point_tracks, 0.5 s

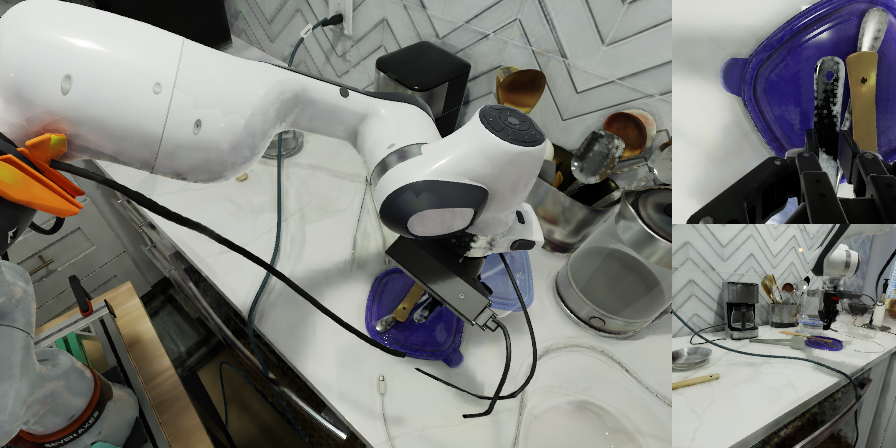R 173 119 655, 1 63 77, -68 -56 47, 19. Camera 654, 0 -64 -77
0: (457.0, 254.1, 0.562)
1: (449.9, 303.3, 0.646)
2: (431.2, 288.2, 0.664)

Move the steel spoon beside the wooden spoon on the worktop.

0: (464.5, 237.5, 0.532)
1: (450.7, 287.7, 0.620)
2: (440.5, 279.7, 0.629)
